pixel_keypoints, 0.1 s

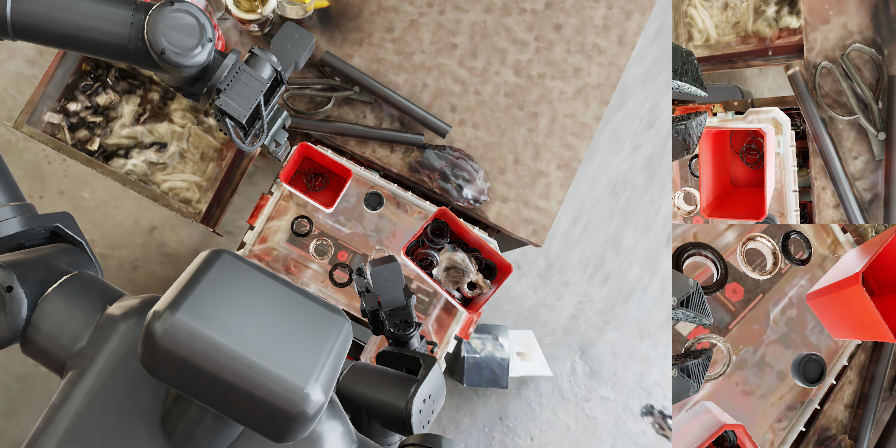R 67 80 1042, -16 -43 89, 96 -27 4, 22. L -113 -127 926, -1 14 99, 85 52 -7, 15. Camera 1061, 0 -14 -99

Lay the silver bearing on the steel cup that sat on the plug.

R551617503524569503547559503 L423352500442395500423377500
